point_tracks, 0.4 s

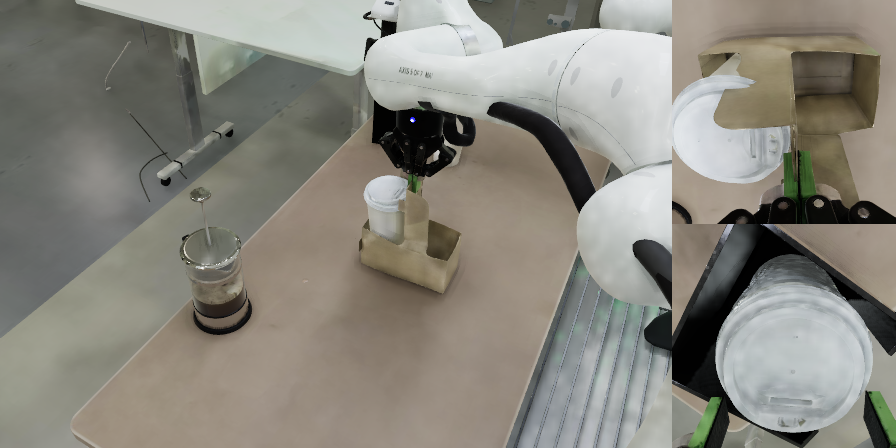R 140 -357 1439, 0 75 66, -94 23 -26, 82. L 134 -69 1020, 1 75 66, 89 30 -35, 3. Camera 824, 0 -75 -66
0: (397.0, 29.2, 1.360)
1: (412.7, 73.7, 1.452)
2: (374.2, 80.5, 1.425)
10: (419.8, 123.7, 0.940)
11: (420.0, 185.6, 1.016)
12: (407.7, 182.0, 1.024)

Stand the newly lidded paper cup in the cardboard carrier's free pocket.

0: (396.5, 29.4, 1.360)
1: (411.3, 74.0, 1.451)
2: (375.4, 80.5, 1.427)
10: (419.8, 123.8, 0.941)
11: (427.5, 188.1, 1.011)
12: (400.3, 180.1, 1.029)
